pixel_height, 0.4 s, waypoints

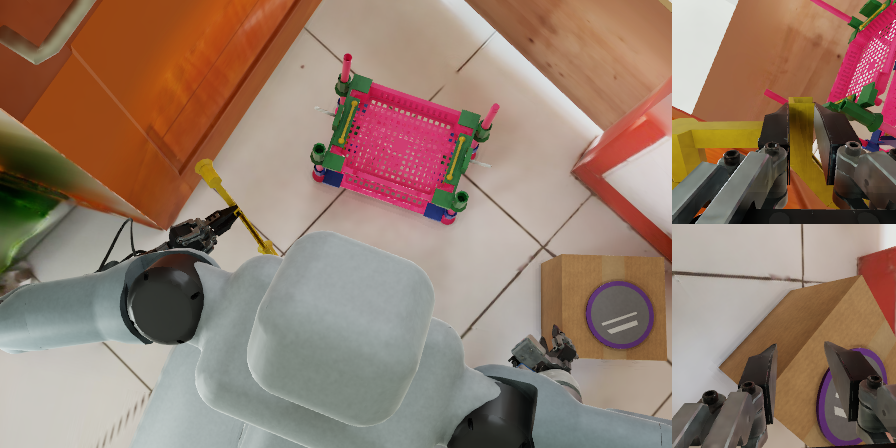R 392 1547 41, 17 82 54, 57 -53 63, 33. L -180 1462 254, 82 -4 57, 30 88 -37, 15. Camera 1792, 0 99 16, 100 0 0

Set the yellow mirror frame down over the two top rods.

R553389179466468471501 L291145385481484462485
